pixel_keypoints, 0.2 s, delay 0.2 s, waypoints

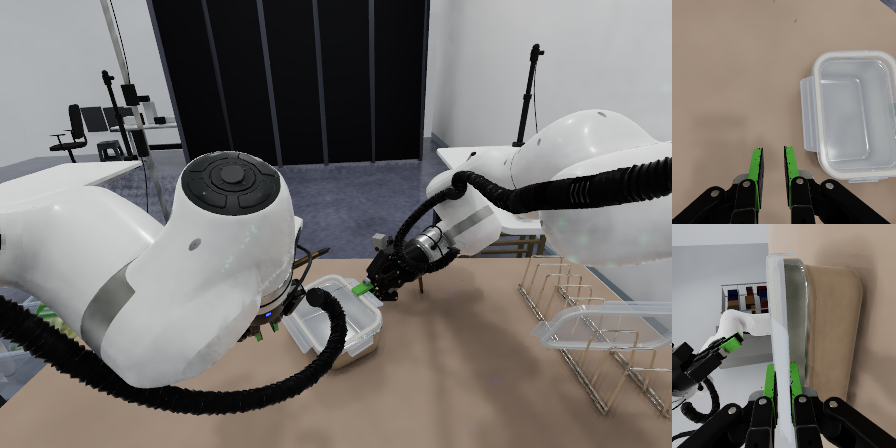R 50 144 697, -83 42 -37, 21 85 49, 13. L -111 162 526, -9 58 81, 85 -39 37, 23. Camera 502, -6 -91 -42

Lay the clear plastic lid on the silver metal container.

R568564501523597503524609496 L422608500442644500417664500
